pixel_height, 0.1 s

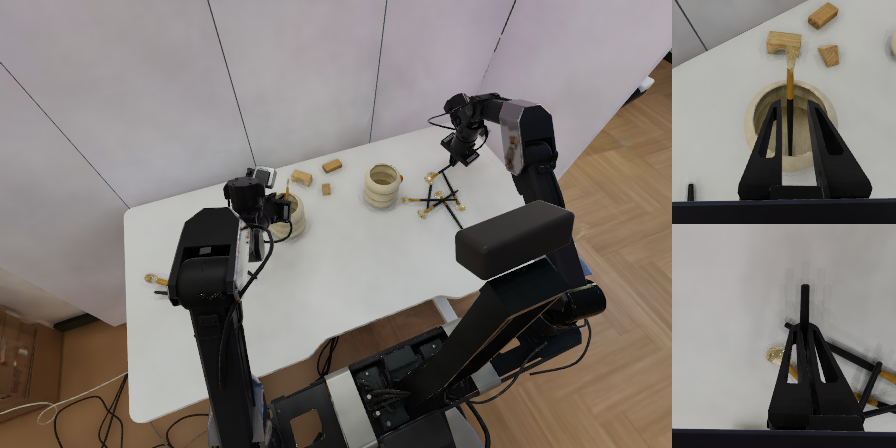R 368 751 731, 8 98 21, 62 12 -78, 5. L -142 642 508, 18 49 85, 98 1 -21, 21. Camera 802, 0 83 55, 100 0 0

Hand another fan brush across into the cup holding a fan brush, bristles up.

R454161056501500499495 L278198158499500499501
